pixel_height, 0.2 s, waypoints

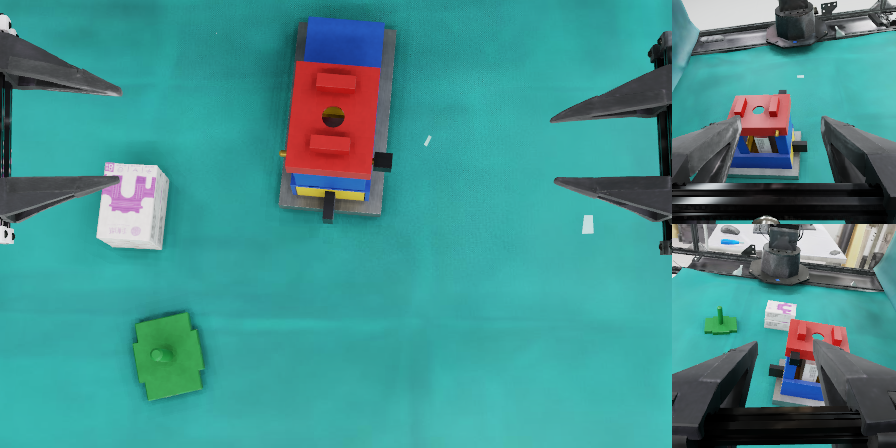R 160 544 161, -99 15 1, -1 -13 99, 39. L -170 531 169, 97 22 3, 0 13 -99, 57. Camera 800, -1 98 19, 100 1 0

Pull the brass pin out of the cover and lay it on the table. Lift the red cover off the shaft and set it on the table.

R496154200490508475499 L158130258535514532499
